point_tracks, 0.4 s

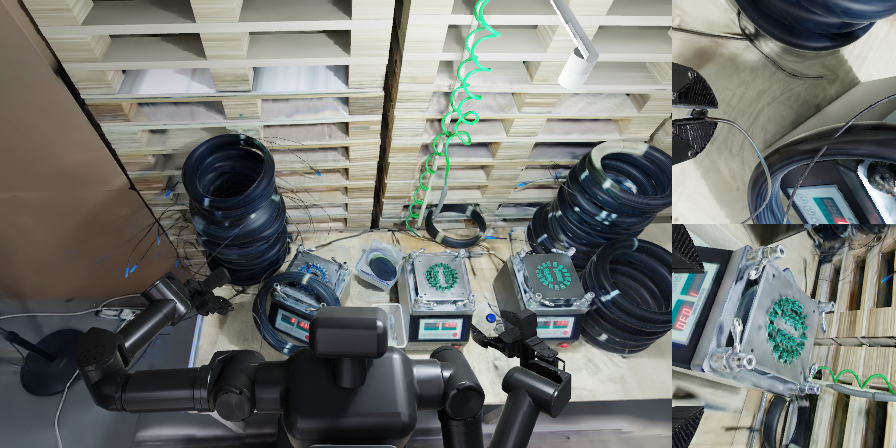R 461 294 1242, -32 -29 90, 92 -31 23, 105. L -376 292 1391, 34 35 87, 54 68 -49, 7. Camera 1518, 0 -57 -82
0: (511.6, 339.3, 1.134)
1: (466.8, 325.5, 1.228)
2: (500.4, 311.0, 1.257)
10: (207.0, 301.3, 1.287)
11: (230.0, 310.8, 1.384)
12: (226.8, 304.6, 1.398)

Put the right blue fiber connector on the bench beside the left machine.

10: (202.9, 314.7, 1.300)
11: (224.7, 322.1, 1.402)
12: (222.0, 317.8, 1.411)
